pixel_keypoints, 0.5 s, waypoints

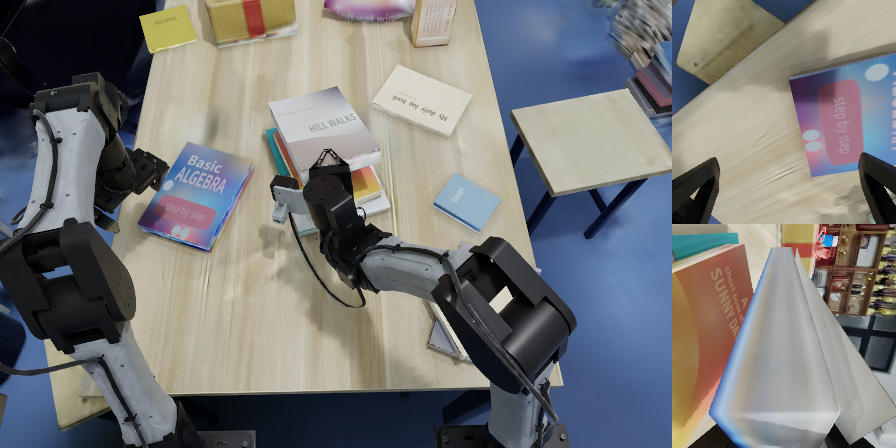R -13 -108 843, -9 -74 67, -10 -66 -74, 29. L -346 -30 822, -9 48 87, 52 -73 45, 98. Camera 842, -1 -47 -88

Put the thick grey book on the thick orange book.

R495490536492424520491412545 L297408516338432516292509512
